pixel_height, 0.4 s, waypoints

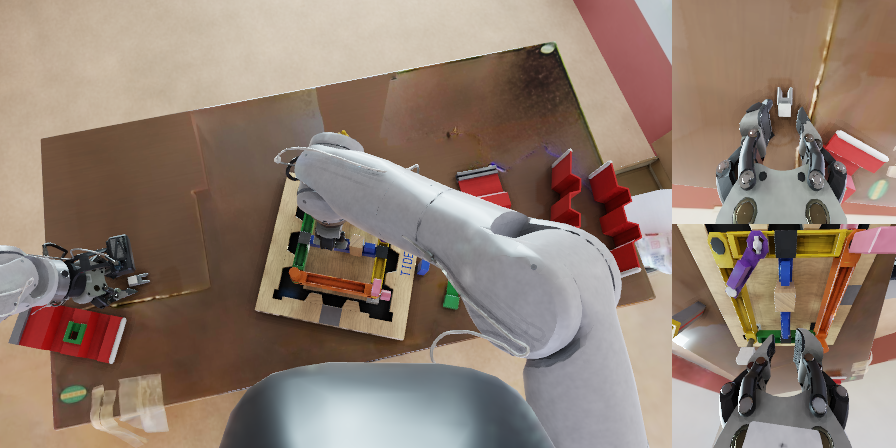R -4 863 235, 2 100 -4, -19 -4 -98, 27. L -421 990 167, 45 88 15, 32 0 -95, 32. Camera 1005, 0 96 28, 100 0 0

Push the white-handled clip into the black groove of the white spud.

R334233142500500500499 L128282014500500500496
